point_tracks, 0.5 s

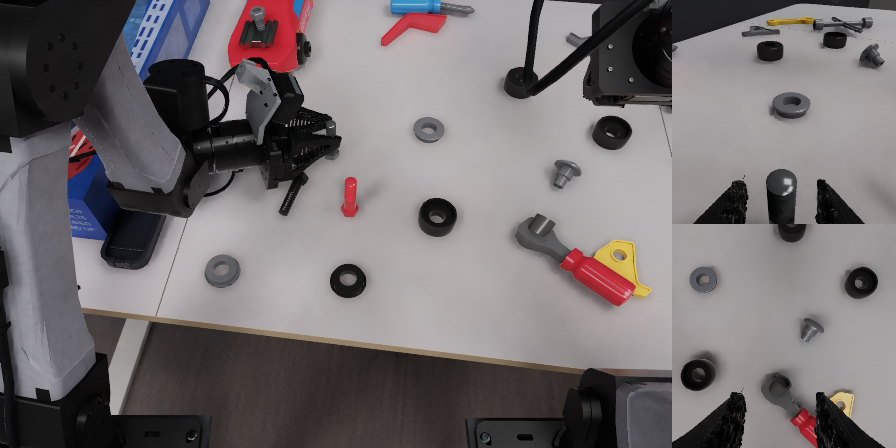R 238 -119 468, 3 4 100, 100 3 -3, 36. L -11 -113 675, 93 -19 32, 33 80 -50, 35. Camera 555, -1 -53 -85
0: (703.1, 31.0, 0.348)
1: (580.1, 84.7, 0.469)
2: (646.1, 86.0, 0.467)
10: (230.8, 146.1, 0.636)
11: (334.1, 148.9, 0.661)
12: (319.6, 117.1, 0.688)

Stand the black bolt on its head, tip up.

0: (702.8, 31.1, 0.348)
1: (580.1, 84.8, 0.469)
2: (646.1, 86.0, 0.467)
10: (210.6, 144.4, 0.615)
11: (317.2, 146.8, 0.645)
12: (300.8, 116.0, 0.675)
